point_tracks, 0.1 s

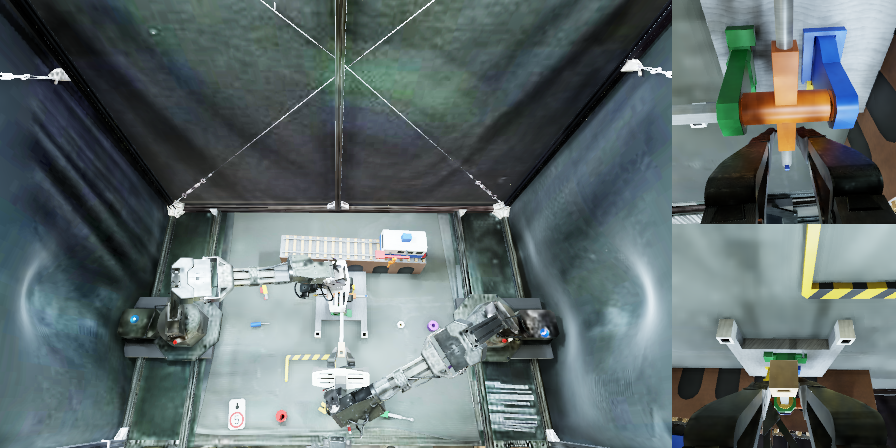R 15 367 1082, 2 -34 94, -100 -2 2, 20. L 42 218 1154, 26 43 87, 2 -90 44, 14. Camera 1228, 0 -44 -90
0: (340.8, 381.9, 0.970)
1: (348.3, 351.6, 1.082)
2: (334.5, 351.3, 1.083)
10: (339.9, 283.8, 1.050)
11: (349.7, 289.9, 1.161)
12: (349.7, 300.6, 1.146)

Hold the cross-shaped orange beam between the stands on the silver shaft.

0: (341.0, 381.3, 0.969)
1: (345.9, 351.1, 1.082)
2: (336.8, 350.9, 1.082)
10: (339.9, 283.7, 1.050)
11: (349.7, 291.9, 1.158)
12: (349.6, 298.3, 1.149)
